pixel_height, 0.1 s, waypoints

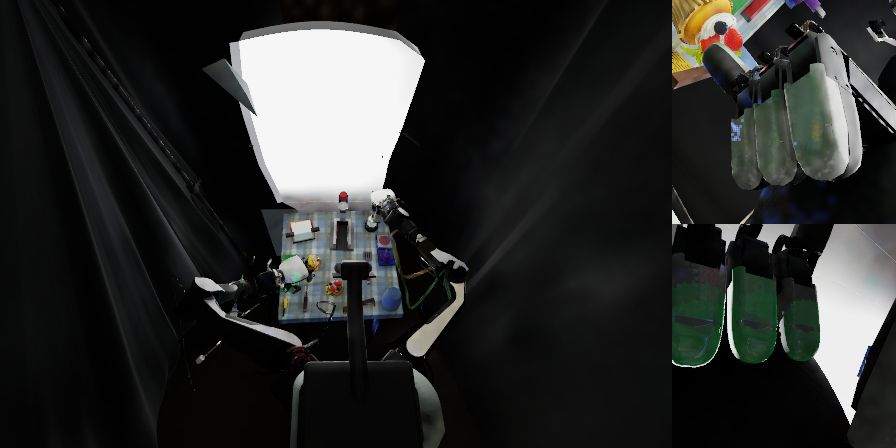R 170 1130 786, -58 81 2, 2 4 -100, 39, tips 49 109 69, 59 52 81, 27 85 -5, 45 78 -12, 57 80 -32. L -126 1158 475, 50 80 -33, 77 -24 59, 31, tips 37 -101 73, 40 -48 80, 18 -76 6, 34 -76 -8, 48 -75 -21. Camera 1256, 0 84 55, 100 0 0

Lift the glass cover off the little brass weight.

R375214120497510495496t500501500i500499500 L305286096505509505497t500500500i500500500
